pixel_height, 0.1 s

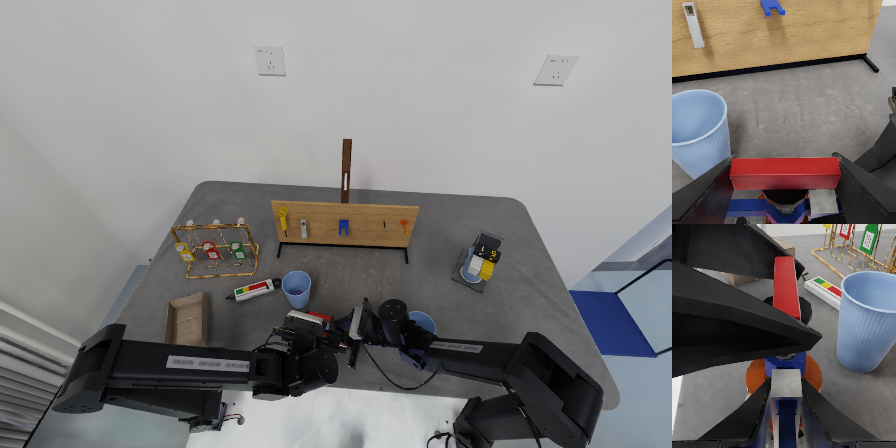R -6 730 295, -89 37 25, 27 0 96, 16. L -34 680 302, 23 42 88, 97 -1 -25, 58. Camera 845, 1 75 67, 100 -1 0

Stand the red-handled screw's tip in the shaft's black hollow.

R331328116500500500484 L320317166500500500487
